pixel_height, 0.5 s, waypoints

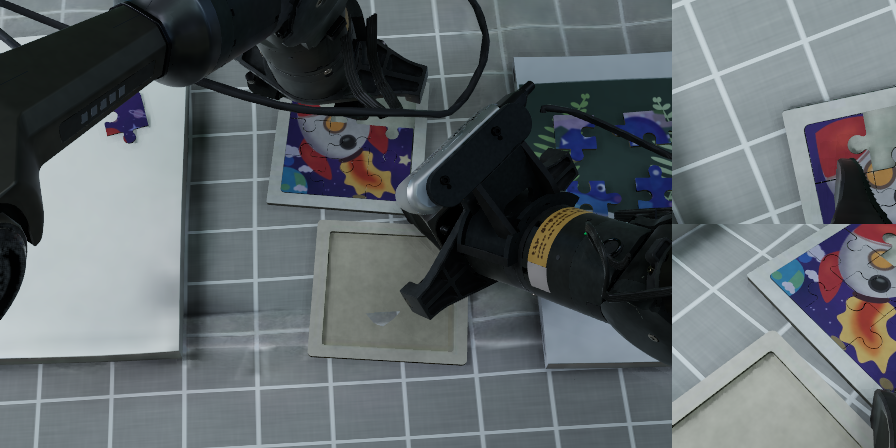R 49 695 343, -55 64 54, 71 1 71, 0. L -14 667 426, 11 96 27, 95 -2 -30, 32. Camera 711, -1 90 43, 100 2 0

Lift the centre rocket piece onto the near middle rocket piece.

R422211016 L352091039501478499503
